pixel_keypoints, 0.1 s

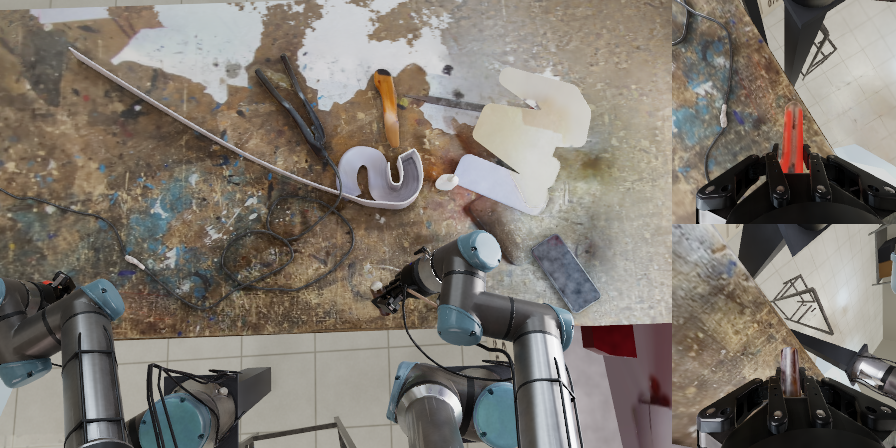R 99 156 1254, -50 36 78, -52 60 -61, 30. L -580 174 1247, 0 19 98, -51 85 -16, 42. Camera 1333, 0 -19 -98

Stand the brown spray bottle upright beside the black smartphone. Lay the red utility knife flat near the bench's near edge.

R594583496552600478551612493 L202617500228628502234615497
